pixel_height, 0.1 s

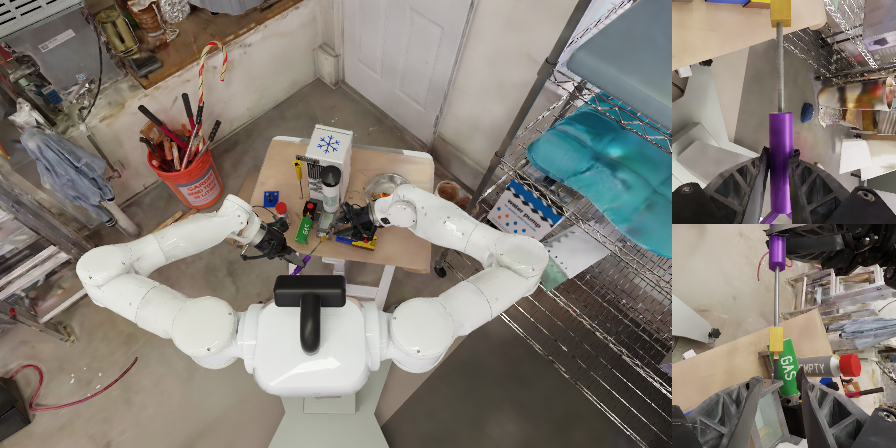R -8 1060 518, -75 66 3, -59 -69 42, 23. L -103 1073 411, 70 65 -29, 52 -74 -42, 16. Camera 1199, 0 89 45, 100 0 0

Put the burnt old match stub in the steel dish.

R329233127497500497499 L300265127500500500484
